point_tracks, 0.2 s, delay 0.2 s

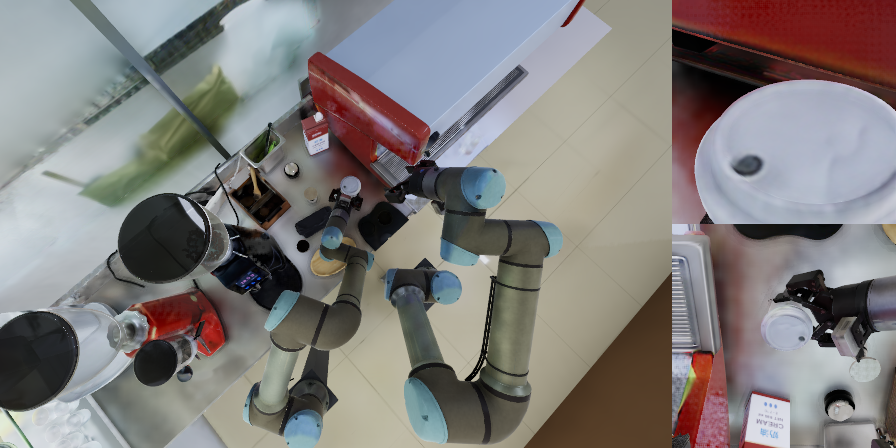R 177 -128 772, -32 -20 93, -73 67 -11, 87. L 62 -153 1182, 27 -69 67, 95 31 -5, 75. Camera 1177, 0 -18 -98
0: (422.2, 182.4, 0.660)
1: (409.6, 168.2, 0.777)
2: (383.4, 192.2, 0.766)
10: (343.2, 207.2, 1.102)
11: (360.1, 193.0, 1.179)
12: (339.8, 186.5, 1.184)

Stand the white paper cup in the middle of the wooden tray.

10: (343.1, 206.9, 1.095)
11: (360.2, 192.6, 1.172)
12: (339.8, 186.0, 1.178)
